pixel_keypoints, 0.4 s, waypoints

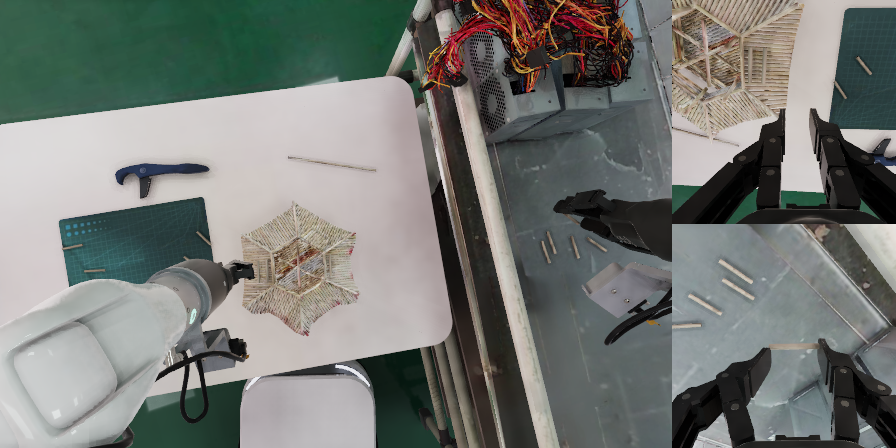R 352 -14 595, -9 -12 99, -82 -55 -14, 39. L -174 70 649, -5 -4 100, -98 17 -4, 19. Camera 865, 7 -7 -100

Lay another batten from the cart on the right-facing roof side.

R757519450703524461679485459 L340559480353550484380538484
